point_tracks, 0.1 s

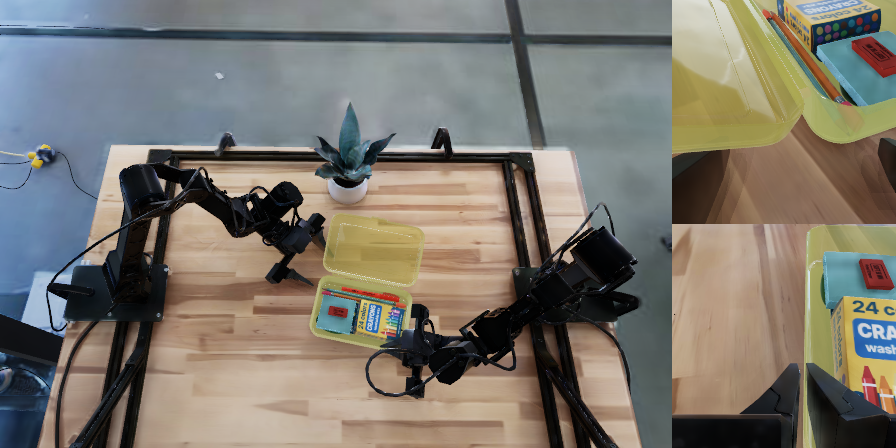R 105 265 985, -84 12 53, 14 -90 42, 3. L -39 102 1075, 73 64 24, -54 76 -37, 80. Camera 1046, 1 -42 -91
0: (439.9, 350.6, 0.921)
1: (385.2, 354.6, 0.980)
2: (386.3, 343.7, 0.990)
10: (279.7, 235.2, 1.046)
11: (307.0, 285.4, 1.057)
12: (330.9, 251.3, 1.093)

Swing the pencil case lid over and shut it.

0: (439.9, 350.7, 0.921)
1: (385.3, 354.0, 0.981)
2: (386.2, 344.5, 0.989)
10: (279.1, 233.1, 1.032)
11: (307.1, 283.8, 1.043)
12: (331.1, 249.1, 1.080)
